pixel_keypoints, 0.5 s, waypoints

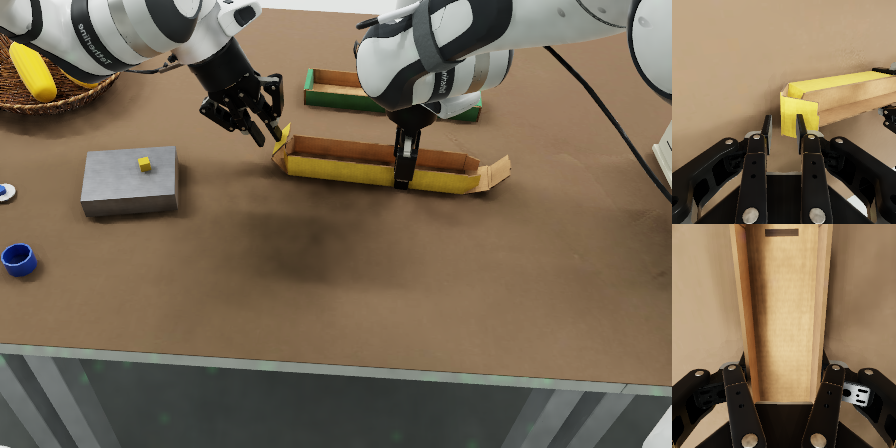R 102 -81 1030, -4 67 75, -13 74 -66, 54. L -104 -135 1004, 43 64 64, 90 -20 -40, 28. Camera 721, 4 -66 -75

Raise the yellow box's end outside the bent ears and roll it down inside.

R575331500567400498564445502 L394276503450362501421375503
